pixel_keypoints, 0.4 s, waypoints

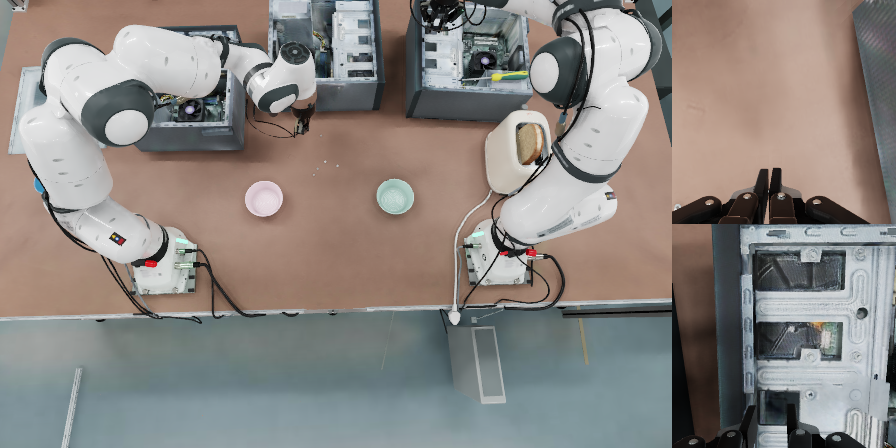R 312 -619 1142, -1 26 97, 100 3 1, 26. L -99 -318 1192, -2 23 97, 21 -95 23, 6. Camera 1144, 1 -26 -97

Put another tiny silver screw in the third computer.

R574210477559254479573255479 L434256405441293413440300415
